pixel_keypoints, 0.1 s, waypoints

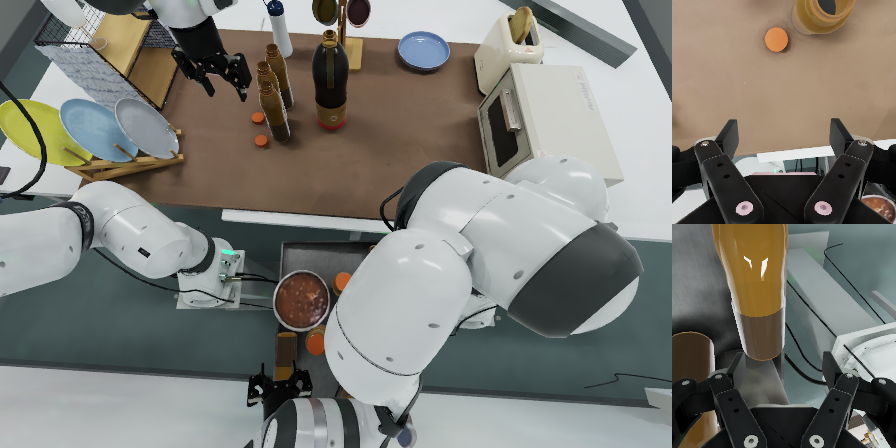R -150 366 628, -29 -14 95, -95 -8 -30, 74. L -252 -300 567, 0 33 94, 98 19 -6, 76. Camera 702, 0 -32 -95

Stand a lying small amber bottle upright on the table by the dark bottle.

R447766525462707517429711527 L363233495408316496372306496
